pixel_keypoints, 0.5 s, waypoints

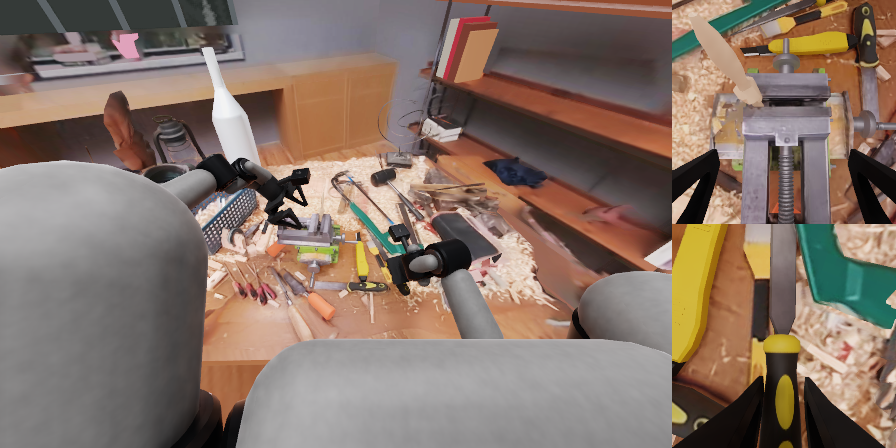R 169 129 662, -14 27 95, 96 -21 20, 27. L -97 -27 655, 62 57 54, -7 72 -69, 89. Base. Camera 599, 0 -69 -72

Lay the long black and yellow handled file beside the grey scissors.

R587583445561588458568586450 B500500500
